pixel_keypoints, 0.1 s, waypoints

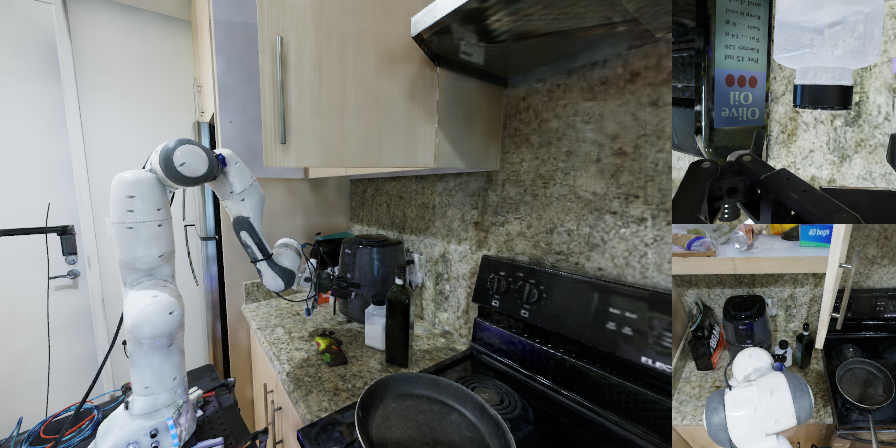R 89 230 932, 97 24 0, 3 -13 99, 88. Camera 539, -1 -99 -13

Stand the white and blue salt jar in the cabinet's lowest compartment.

R492591512527614506525594515
